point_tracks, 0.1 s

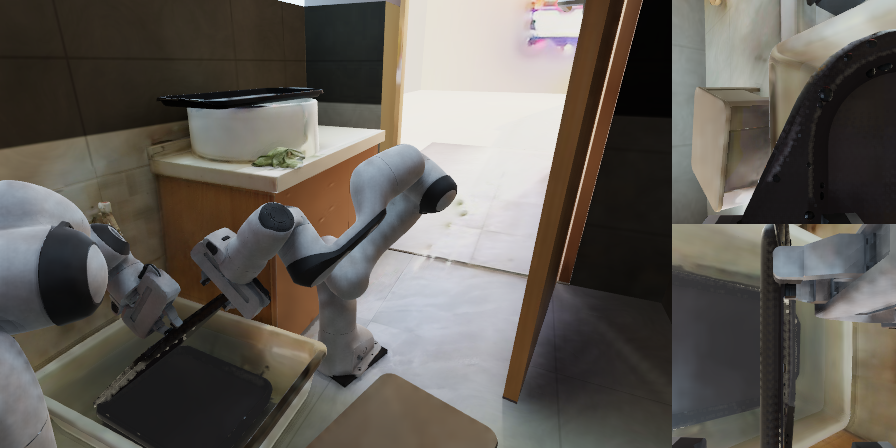R -273 158 898, -58 61 55, -68 -73 8, 63. L -357 227 858, 71 70 -8, -55 62 56, 33. Camera 864, 0 -93 -38
0: (239.8, 264.1, 0.832)
1: (228.6, 306.3, 0.895)
2: (204.8, 279.6, 0.902)
10: (136.0, 288.4, 0.867)
11: (168.8, 333.5, 0.872)
12: (176.5, 322.1, 0.843)

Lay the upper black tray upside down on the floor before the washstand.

0: (229.9, 274.9, 0.841)
1: (219.7, 315.5, 0.904)
2: (196.4, 289.1, 0.911)
10: (137.2, 287.6, 0.880)
11: (170.7, 330.4, 0.876)
12: (176.3, 319.2, 0.850)
